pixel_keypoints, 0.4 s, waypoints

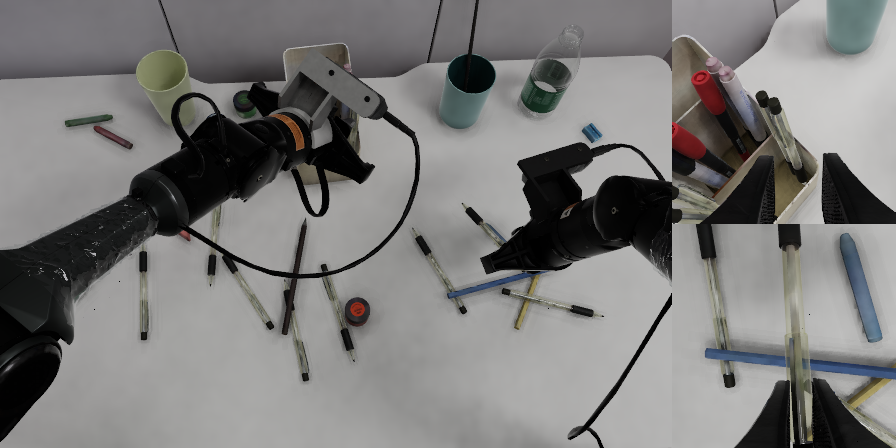R 224 36 780, -22 22 95, 92 -28 28, 8. L 2 -124 757, 43 -30 85, 77 61 -18, 21. Camera 838, 0 -39 -92

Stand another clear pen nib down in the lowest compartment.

R728486433668516450679498445 L444455455497457475478408467
